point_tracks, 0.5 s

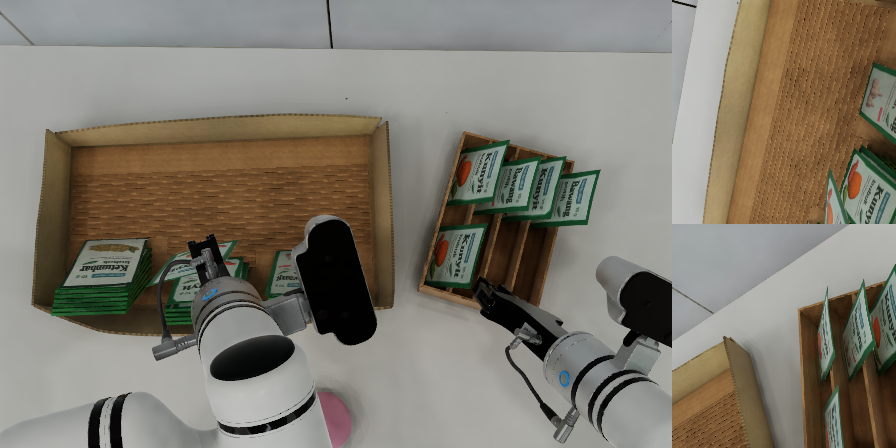R 164 72 741, -29 -34 90, 85 35 41, 22. L -123 43 697, -27 -19 94, 26 93 26, 1. Camera 863, -3 -21 -98
0: (561.1, 351.1, 0.633)
1: (479.1, 287.4, 0.732)
2: (509.8, 299.8, 0.749)
10: (224.4, 304.2, 0.584)
11: (212.7, 277.6, 0.700)
12: (206.0, 257.6, 0.694)

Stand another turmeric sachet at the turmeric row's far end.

0: (560.3, 351.2, 0.633)
1: (478.0, 287.2, 0.731)
2: (509.0, 299.7, 0.749)
10: (234.2, 308.0, 0.633)
11: (211.1, 280.7, 0.745)
12: (209.5, 262.3, 0.740)
